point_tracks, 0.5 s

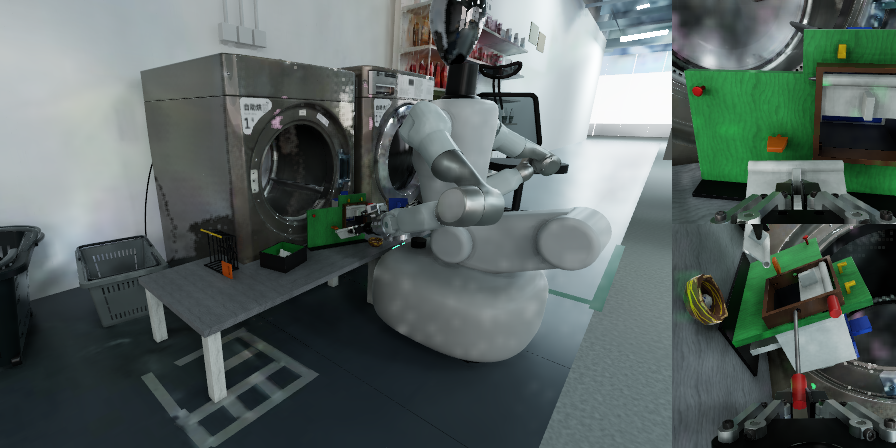R 262 -49 1558, -97 15 20, -14 -99 4, 14. L 57 29 1393, -51 11 86, 84 -16 52, 8. Camera 758, 1 -96 -29
0: (421.6, 209.0, 1.535)
1: (394.9, 217.0, 1.558)
2: (393.8, 209.4, 1.559)
10: (367.7, 228.3, 1.291)
11: (353.0, 230.7, 1.401)
12: (347.3, 231.9, 1.386)

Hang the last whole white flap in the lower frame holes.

0: (421.6, 209.0, 1.535)
1: (394.7, 215.4, 1.558)
2: (394.0, 211.0, 1.559)
10: (375.6, 226.4, 1.312)
11: (361.2, 225.0, 1.423)
12: (357.0, 225.7, 1.414)
